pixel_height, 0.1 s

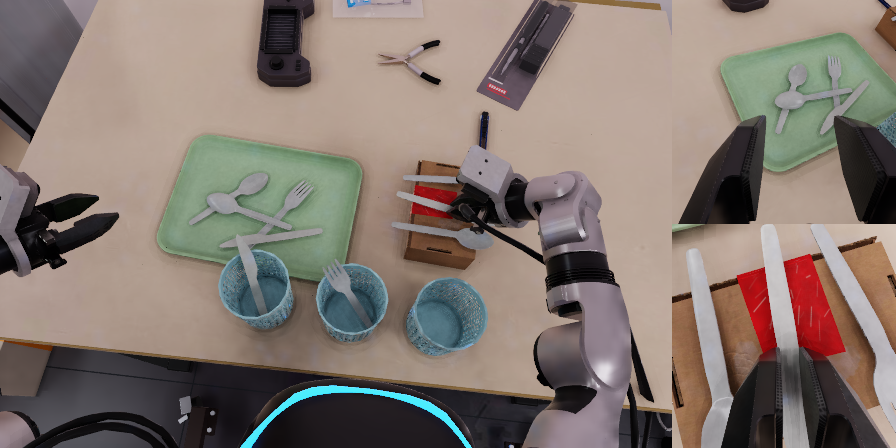R 177 600 275, -56 78 28, 47 3 88, 11. L -288 492 224, 60 48 64, 78 -15 -61, 40. Camera 669, 0 92 38, 100 0 0

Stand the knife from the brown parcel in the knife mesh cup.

R464199102502500500489 L099210178500500500501
